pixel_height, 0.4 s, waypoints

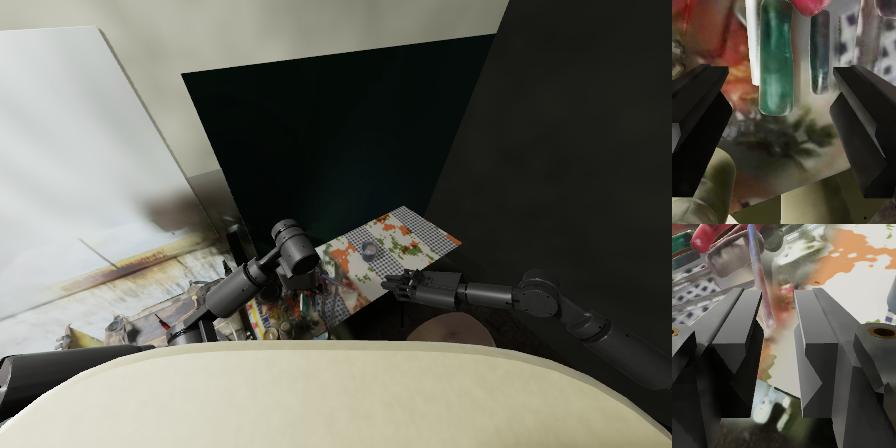R 159 622 343, -69 58 44, 54 0 84, 14. L -100 693 329, 0 100 6, 100 -1 6, 44. Base. Camera 771, 0 73 68, 100 0 0

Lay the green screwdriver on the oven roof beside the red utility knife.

R389282148500500500501 L304302060500500500507
